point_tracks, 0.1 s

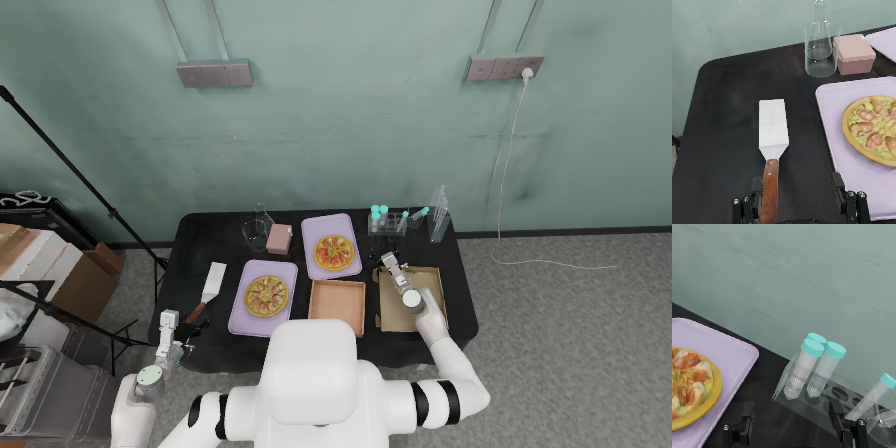R 176 88 1348, -35 -70 62, 86 -50 -8, 70. L -467 312 1163, 9 -47 88, 99 13 -4, 66. Camera 1272, -1 -57 -82
0: (396.0, 271.4, 1.274)
1: (371.6, 252.7, 1.352)
2: (392.0, 241.1, 1.345)
10: (177.2, 345.9, 1.058)
11: (207.7, 319.8, 1.162)
12: (182.4, 316.2, 1.165)

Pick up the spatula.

10: (167.8, 354.8, 1.035)
11: (199.3, 328.2, 1.142)
12: (174.0, 325.4, 1.146)
